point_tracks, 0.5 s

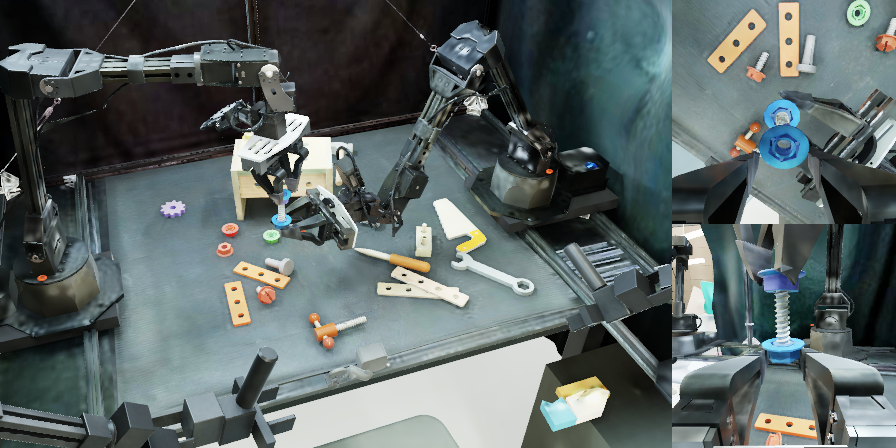R -95 4 1108, -87 12 -49, -47 -53 71, 24. L -83 -49 1063, 2 79 62, 46 -56 69, 33. Camera 831, 0 -79 -61
0: (340.7, 218.2, 1.166)
1: (286.0, 233.1, 1.092)
2: (275.5, 219.3, 1.124)
10: (279.9, 130.6, 0.989)
11: (293.5, 186.1, 1.081)
12: (277.2, 202.9, 1.045)

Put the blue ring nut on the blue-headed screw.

0: (340.6, 217.9, 1.166)
1: (284.5, 231.0, 1.096)
2: (276.4, 220.4, 1.120)
10: (277.7, 133.7, 0.992)
11: (294.8, 198.7, 1.062)
12: (269.6, 196.9, 1.066)
